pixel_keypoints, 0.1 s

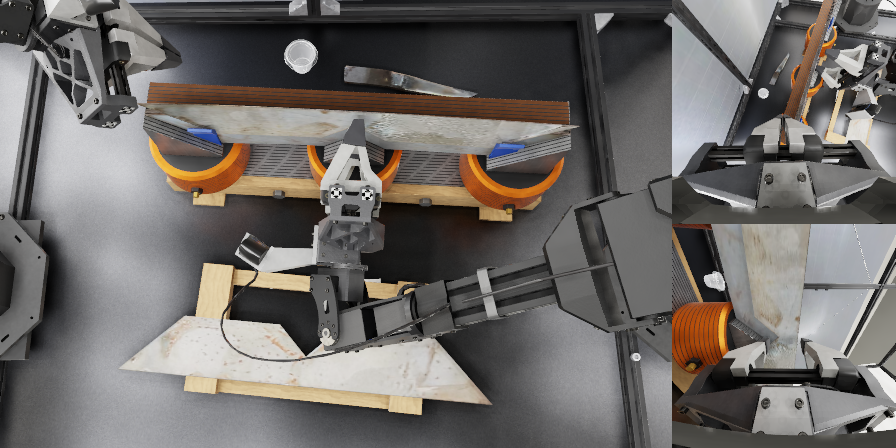R 22 -95 662, 6 -99 11, -5 -11 -99, 55. L -168 -170 609, 62 -4 78, 28 94 -18, 0. Camera 805, -1 -26 -97

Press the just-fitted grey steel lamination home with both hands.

R536539441539391464542353454 L219214501
